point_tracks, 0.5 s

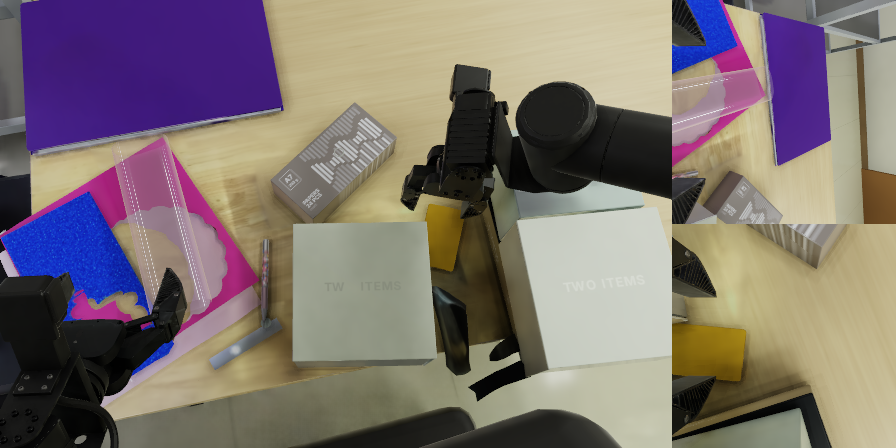R 161 -26 877, 0 29 96, 98 17 -5, 71. L -237 50 651, -2 -57 82, 100 -5 -1, 108. Camera 880, 0 -33 -94
0: (458.2, 177.5, 0.763)
1: (412.3, 201.7, 0.880)
2: (472.1, 211.7, 0.875)
10: (89.6, 348.1, 0.552)
11: (181.7, 266.1, 0.651)
12: (68.2, 271.2, 0.652)

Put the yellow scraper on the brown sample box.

0: (459.4, 187.5, 0.783)
1: (414.8, 210.2, 0.900)
2: (473.1, 223.1, 0.893)
